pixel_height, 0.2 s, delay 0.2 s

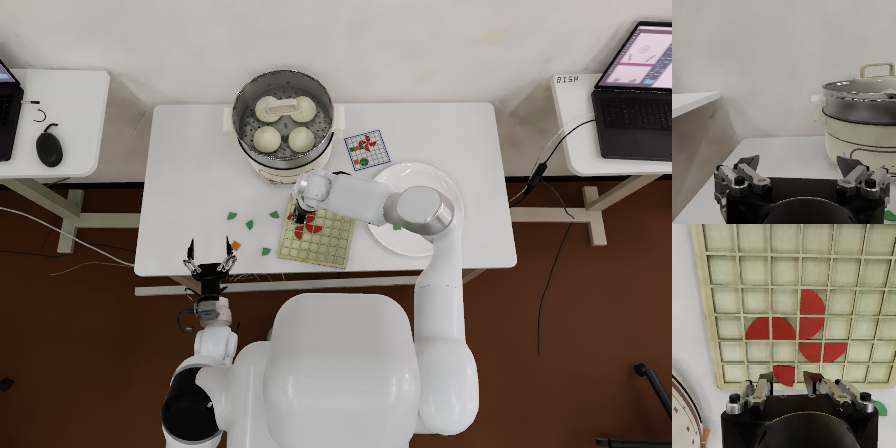R -123 1377 457, -31 95 6, -18 0 -98, 37. L -333 1202 337, -13 18 98, 99 8 12, 90. Camera 1396, 1 95 30, 100 -1 0

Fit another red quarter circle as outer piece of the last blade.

R287219020500500500501
